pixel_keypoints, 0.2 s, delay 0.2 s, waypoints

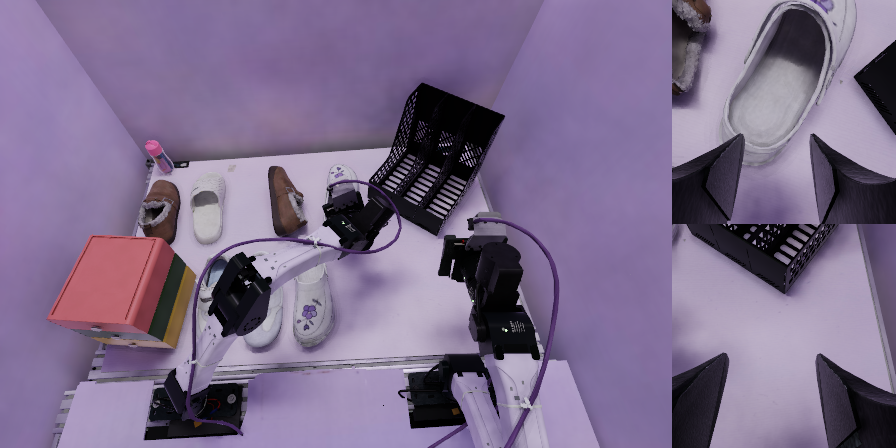R 275 59 771, 5 -57 82, 100 0 -6, 66. L 21 -25 967, -25 -48 84, 92 -38 5, 50. Camera 924, -3 -53 -85

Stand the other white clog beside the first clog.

R640599499604540499643540500 L530500525519445488503474513
